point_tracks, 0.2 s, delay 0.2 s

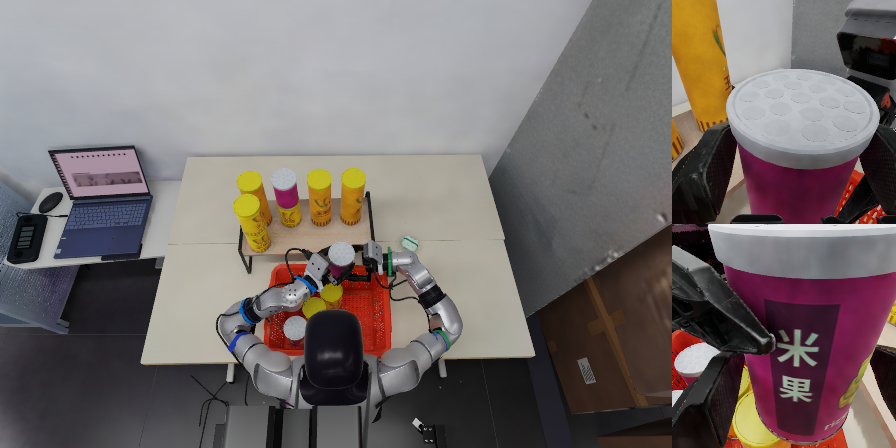R 19 108 1031, -99 4 16, 4 -87 50, 70. L 17 88 997, 71 -55 43, 70 62 -35, 67. Camera 1174, 1 -51 -86
0: (386.6, 262.1, 1.011)
1: (342.2, 278.7, 1.008)
2: (343.3, 248.6, 1.053)
10: (308.8, 284.8, 0.945)
11: (353.8, 267.6, 0.982)
12: (331.0, 246.4, 1.013)

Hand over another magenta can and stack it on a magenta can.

0: (385.6, 262.5, 1.011)
1: (341.5, 276.5, 1.013)
2: (342.3, 252.0, 1.050)
10: (308.5, 284.5, 0.946)
11: (352.3, 266.1, 0.984)
12: (332.0, 247.3, 1.012)
